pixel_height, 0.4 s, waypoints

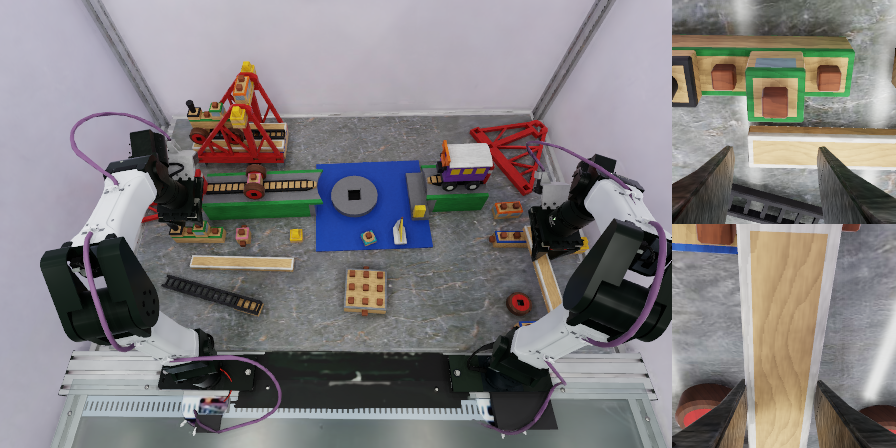R 440 781 353, -2 99 13, 100 2 0, 31. L -362 741 434, 0 94 35, 100 1 -2, 39. Camera 850, -3 87 49, 100 3 0

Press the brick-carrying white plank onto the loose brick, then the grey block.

R544252071505503498487 L192220108500500500499
